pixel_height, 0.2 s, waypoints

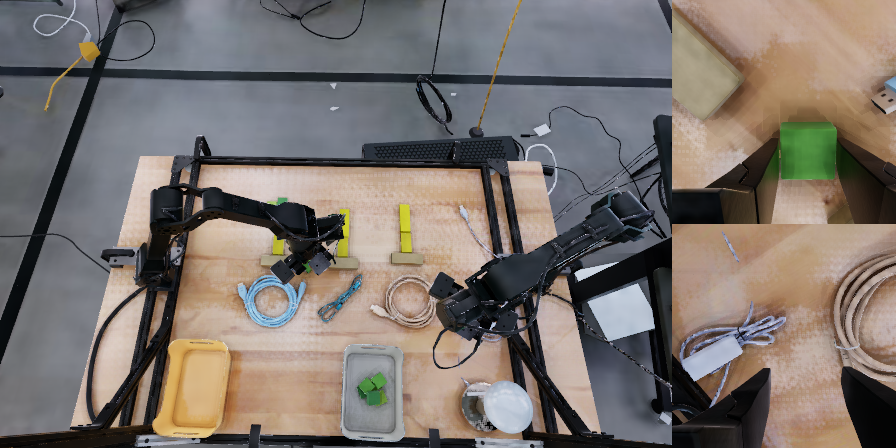R 292 915 197, -1 100 0, -87 -1 50, 37. L -67 1030 344, 8 99 -10, -71 -1 -70, 27. Camera 1043, 1 91 41, 100 -1 0

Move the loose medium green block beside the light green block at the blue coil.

R463311128500500500499 L307260050500500500487
